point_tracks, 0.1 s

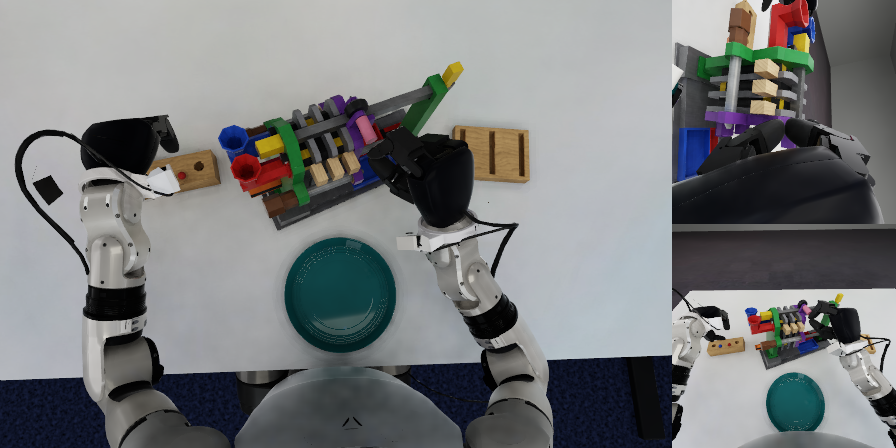R 50 -89 522, -76 -46 46, -13 -59 -80, 0, tips -10 80 120, -10 87 118, -48 41 56. L -240 -89 605, 16 7 99, 9 -99 5, 28, tips 9 59 124, 10 96 131, 47 35 55. Camera 692, 1 -20 -98
0: (462.6, 194.4, 0.466)
1: (376.5, 158.3, 0.530)
2: (375.6, 146.7, 0.514)
3: (-0.010, 0.080, 0.120)
4: (-0.010, 0.087, 0.118)
5: (-0.048, 0.041, 0.056)
10: (111.8, 140.5, 0.486)
11: (170.6, 145.8, 0.606)
12: (167.0, 179.1, 0.603)
13: (0.009, 0.059, 0.124)
14: (0.010, 0.096, 0.131)
15: (0.047, 0.035, 0.055)

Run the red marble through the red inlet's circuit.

0: (461.4, 194.4, 0.467)
1: (375.6, 158.5, 0.530)
2: (374.7, 146.9, 0.514)
10: (114.7, 146.5, 0.503)
11: (169.9, 151.0, 0.622)
12: (168.4, 180.9, 0.620)
